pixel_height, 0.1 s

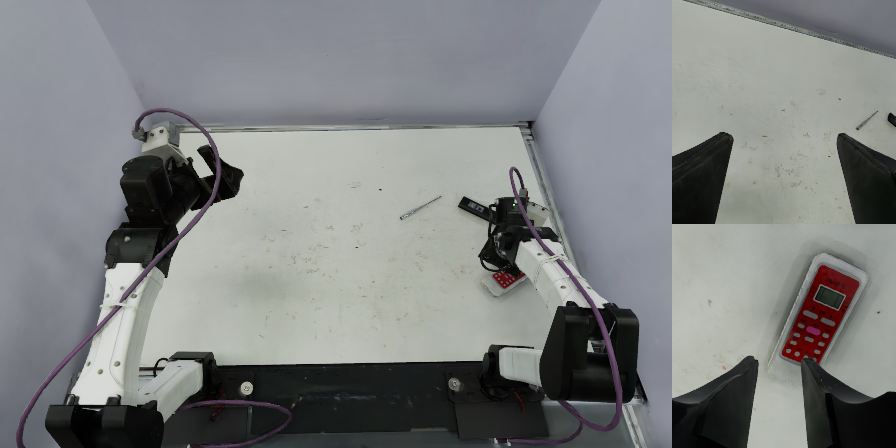R 370 883 435, 33 86 40, 81 -4 -59, 35. L -241 641 503, 21 33 92, 91 -42 -5, 90. Camera 950, -1 85 52, 100 2 0

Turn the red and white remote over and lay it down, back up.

R509263074507520496519 L217177310
